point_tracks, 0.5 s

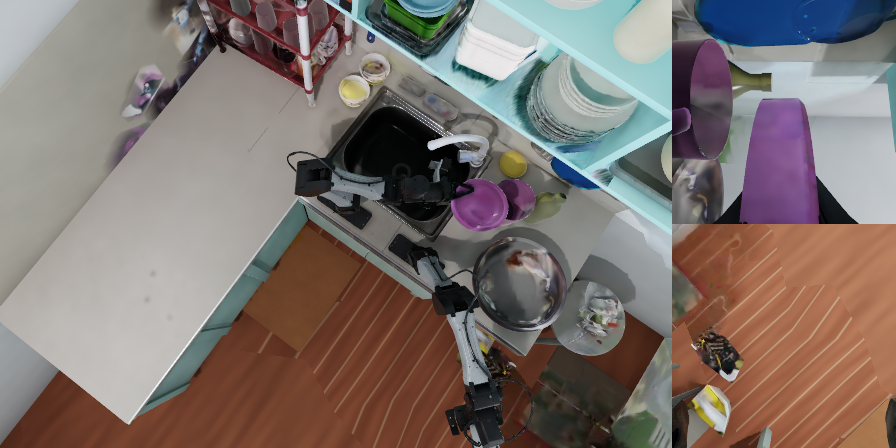R 393 580 1383, 11 62 78, -98 21 -3, 98. L 399 -101 1438, 100 -5 5, 4 -19 -98, 22. Camera 1656, 0 -18 -98
0: (476.5, 411.0, 1.289)
1: (491.0, 419.2, 1.385)
2: (451.7, 428.4, 1.381)
10: (428.7, 192.2, 1.432)
11: (470.2, 188.7, 1.417)
12: (465.9, 192.3, 1.459)

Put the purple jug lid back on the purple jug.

0: (476.5, 411.0, 1.289)
1: (491.1, 419.1, 1.384)
2: (451.8, 428.4, 1.380)
10: (455.4, 192.6, 1.467)
11: (495.7, 188.7, 1.455)
12: (492.2, 191.2, 1.486)
